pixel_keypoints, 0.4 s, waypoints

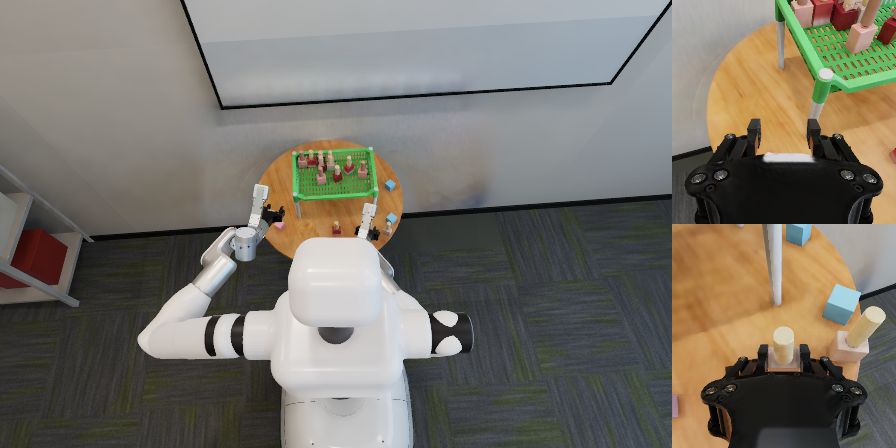R 125 17 1474, 25 -33 91, 95 27 -16, 29. L -210 -51 1347, 20 -44 88, 97 18 -13, 38. Camera 1340, -2 -48 -88

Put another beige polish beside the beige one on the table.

R527525501525504502542511500 L426501500445480501432476499
